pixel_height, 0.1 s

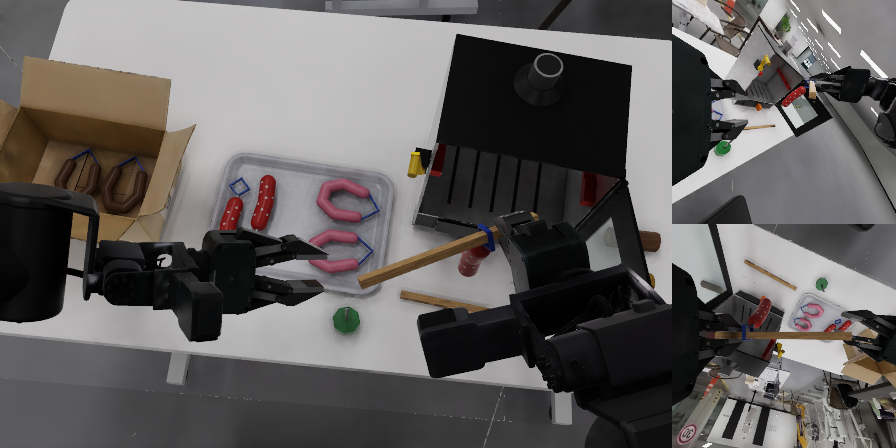R 177 605 235, -9 70 71, -25 -71 66, 10. L -29 707 226, 92 37 13, -11 57 -82, 33. Camera 894, 0 93 37, 100 0 0

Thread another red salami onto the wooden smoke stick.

R512230289500500500490 L306259181508511514499
